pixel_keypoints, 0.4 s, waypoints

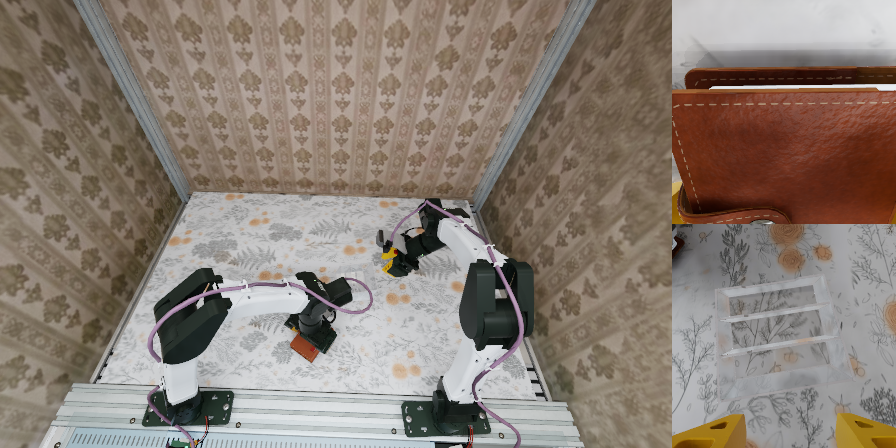R 142 110 840, -66 45 59, 6 -76 65, 39. L -71 308 810, -7 67 74, 83 45 -33, 77. Camera 837, 1 -65 -76

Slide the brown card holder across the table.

R585532500550573496549543503 L453637483473669502442660474
